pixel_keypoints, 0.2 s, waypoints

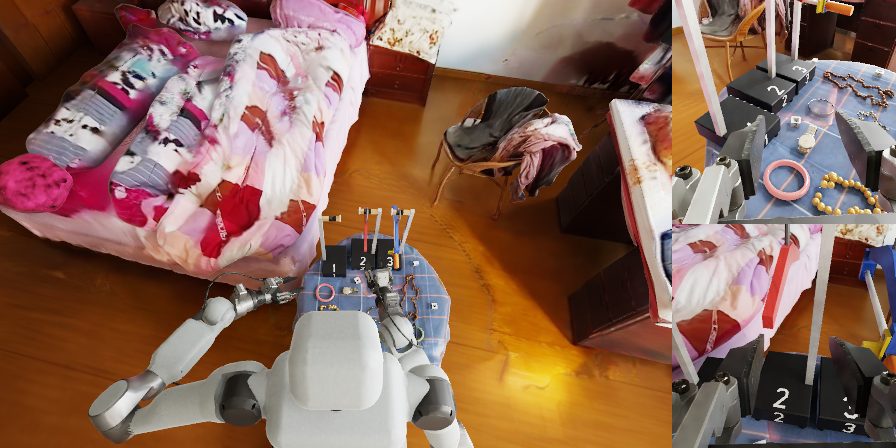R 142 135 1288, -11 -63 77, 99 -12 4, 46. L -136 217 1283, 81 -21 55, 53 66 -53, 46. Camera 1442, -1 -53 -84

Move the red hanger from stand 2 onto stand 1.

R542588502527553501544549501 L433602501466597502460579497
